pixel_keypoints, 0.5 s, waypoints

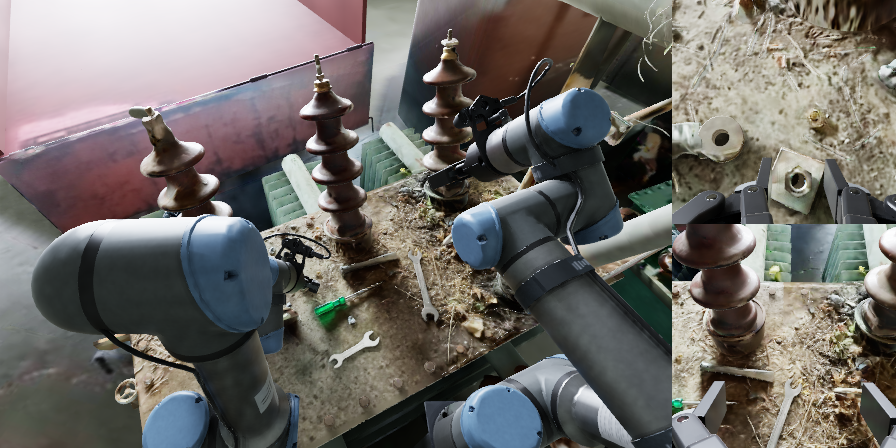R 234 -97 738, -23 11 97, 90 -35 25, 88. L -87 159 1001, 23 19 95, 90 32 -28, 37. Camera 903, -2 -63 -78

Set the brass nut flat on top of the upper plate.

R648406500 L451571464482585462452566474
